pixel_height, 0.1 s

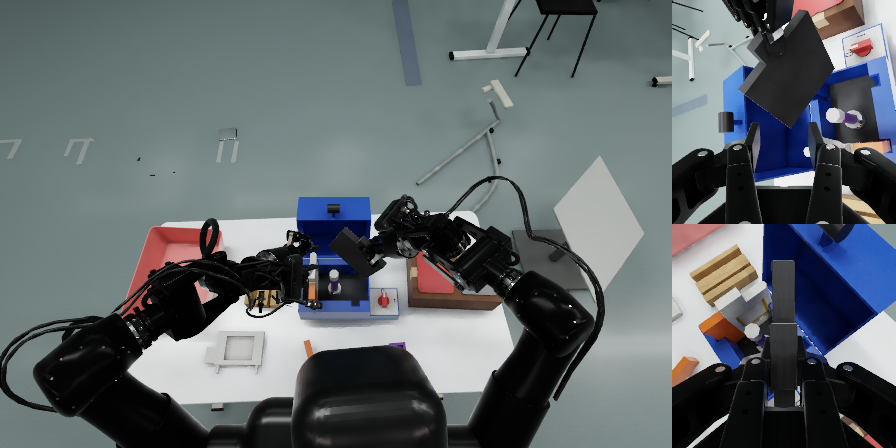R 68 863 420, -51 80 32, 60 7 79, 19. L -60 802 363, 52 71 48, -8 60 -80, 43. Camera 1157, -1 87 49, 100 1 0

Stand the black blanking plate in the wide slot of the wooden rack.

R361247321527484502481 L314257356500500500501
